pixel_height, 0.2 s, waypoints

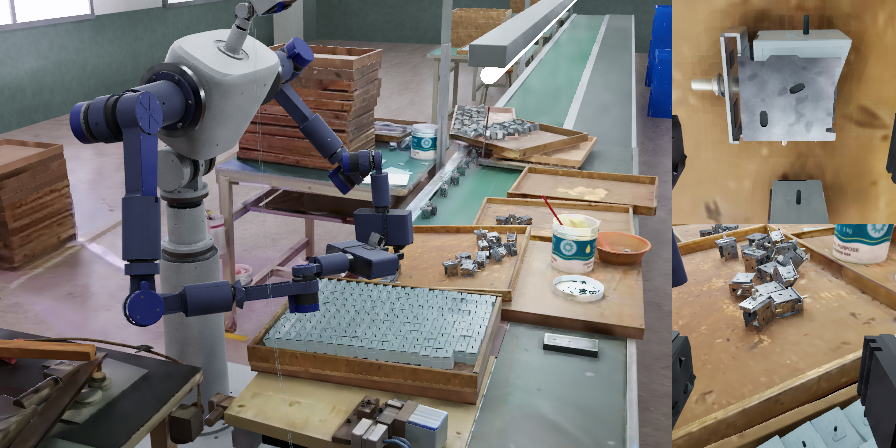R 133 692 1690, 71 15 68, 69 -1 -72, 42. L 135 799 1876, 10 99 -5, -91 11 41, 51. Base. Head 0 58. Camera 876, 0 34 94, 100 0 0

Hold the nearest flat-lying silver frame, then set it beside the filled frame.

R392254184500500500501 L386255105500500500499 B500500500
